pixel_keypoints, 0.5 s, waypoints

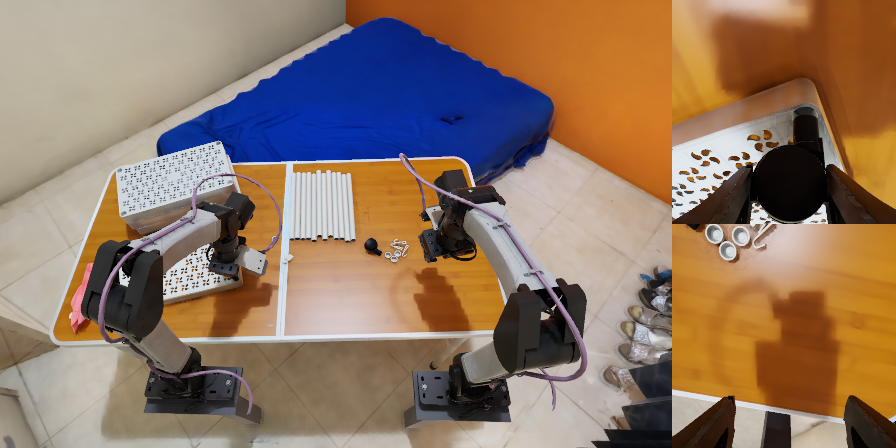R 244 72 874, -1 45 89, 97 -20 11, 54. L -276 112 958, -17 50 85, -14 84 -52, 36. Camera 947, -1 -53 -85

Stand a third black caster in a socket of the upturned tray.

R617513500588549500615540499 L391535503394571513396560493
